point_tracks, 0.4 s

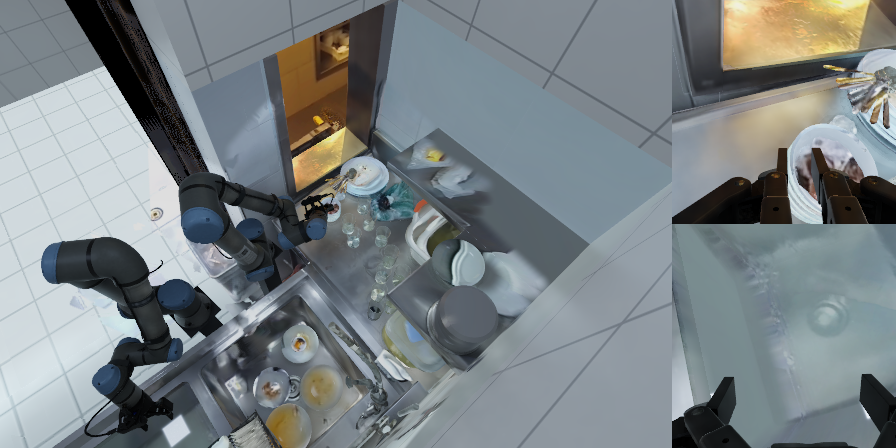R -623 704 1288, 27 77 57, -92 39 -10, 88. L -73 -78 1644, -1 -33 94, 93 -34 -11, 19. Camera 1900, 1 -51 -86
0: (140.6, 406.5, 1.219)
1: (174.7, 416.3, 1.293)
2: (145.4, 429.7, 1.283)
10: (318.8, 215.0, 1.531)
11: (323.9, 205.3, 1.642)
12: (315.8, 208.3, 1.647)

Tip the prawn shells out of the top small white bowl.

0: (140.6, 406.4, 1.219)
1: (174.7, 416.2, 1.293)
2: (145.4, 429.7, 1.283)
10: (318.6, 213.9, 1.549)
11: (323.6, 204.3, 1.660)
12: (315.6, 207.3, 1.664)
